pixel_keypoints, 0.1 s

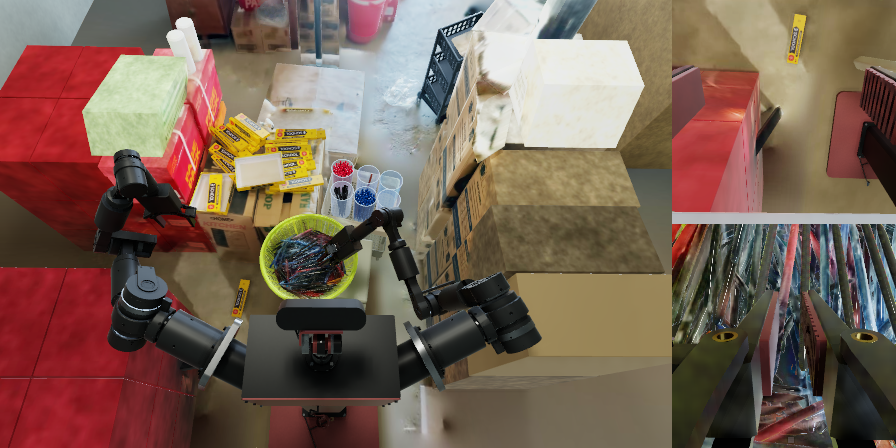R -57 149 1472, -55 47 69, -35 -88 32, 14. L -508 2 1218, -3 43 90, 100 -1 4, 86. Camera 1442, 2 -47 -88

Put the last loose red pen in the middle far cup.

R504539503487563502485555500 L331475500361501500328501500
